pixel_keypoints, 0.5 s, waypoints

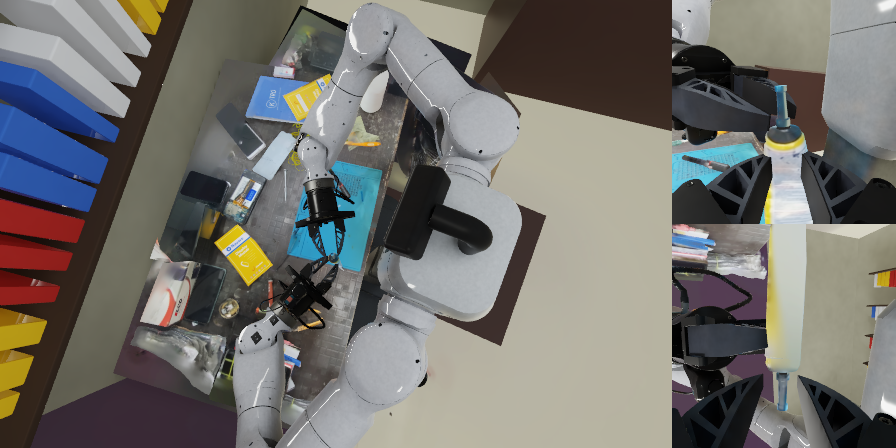R -12 70 878, 18 98 -11, 98 -19 -3, 28. L -8 96 914, 67 -71 22, 74 63 -23, 26. Camera 1091, 0 -16 -99

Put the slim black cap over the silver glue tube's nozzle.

R495473434485544493508544489 L464609500500560503494552497
